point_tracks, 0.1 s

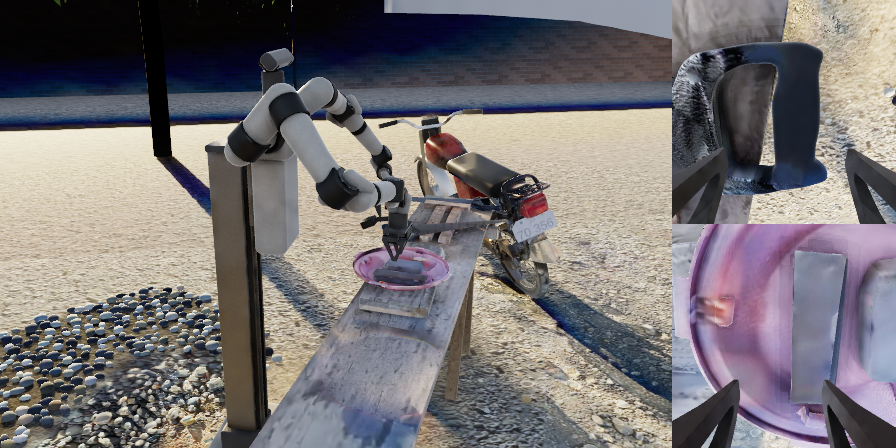R 180 89 1798, 0 94 35, 34 -33 88, 53. L 209 -17 2301, 1 94 34, -99 -3 12, 75. Base. Camera 845, 0 -94 -34
0: (398.2, 215.9, 1.756)
1: (393.6, 258.7, 1.766)
2: (399.7, 249.6, 1.830)
10: (391.8, 189.2, 2.261)
11: (378.7, 219.1, 2.307)
12: (403.7, 219.9, 2.295)
base: (0.000, 0.000, 0.000)

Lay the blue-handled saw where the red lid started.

0: (395.9, 217.1, 1.743)
1: (391.3, 260.2, 1.752)
2: (397.7, 250.9, 1.817)
10: (391.0, 194.1, 2.263)
11: (377.3, 223.9, 2.307)
12: (402.6, 225.0, 2.297)
base: (0.000, 0.000, -0.001)
